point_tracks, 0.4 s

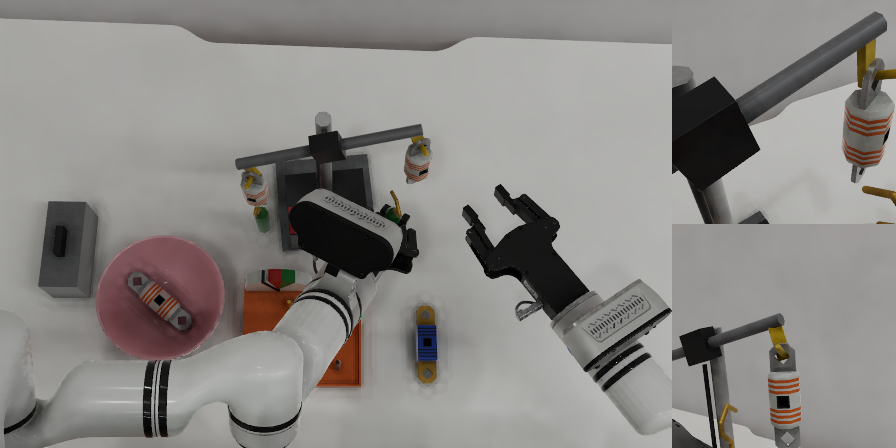R 163 -16 926, -55 -74 40, 83 -52 18, 36. L 61 -4 949, 36 -43 83, 88 45 -15, 17. Camera 1057, 0 -31 -95
0: (562.6, 296.1, 0.878)
1: (468.1, 223.0, 0.921)
2: (510.3, 195.7, 0.931)
10: (354.4, 273.0, 0.850)
11: (407.0, 228.2, 0.946)
12: (377.0, 213.0, 0.952)

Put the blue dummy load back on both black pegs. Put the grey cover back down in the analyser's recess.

0: (576.2, 294.1, 0.880)
1: (478.5, 225.6, 0.925)
2: (519.2, 196.8, 0.935)
10: (379.5, 270.6, 0.859)
11: (421.0, 222.3, 0.958)
12: (404.7, 214.4, 0.960)
